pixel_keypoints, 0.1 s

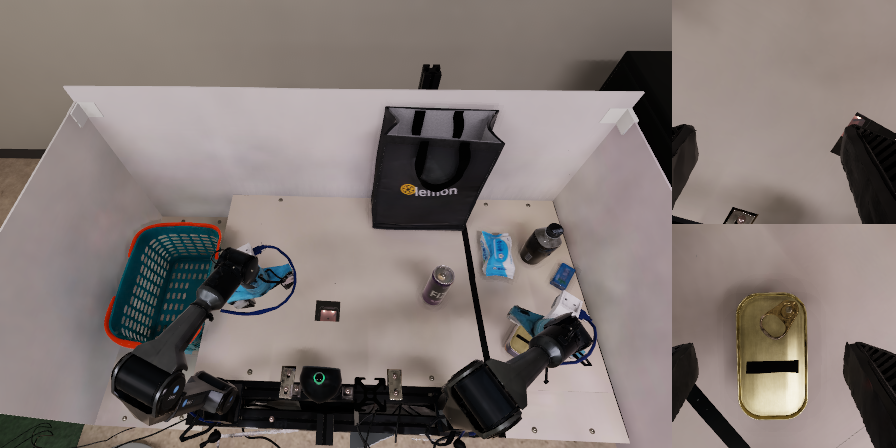R 500 268 938, 24 25 94, 77 54 -34, 83. L -173 180 980, 11 40 91, 89 -44 9, 83. Camera 1198, -1 -53 -85

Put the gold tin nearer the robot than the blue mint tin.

R713661495680642495718678497 L420585500453588500415617499
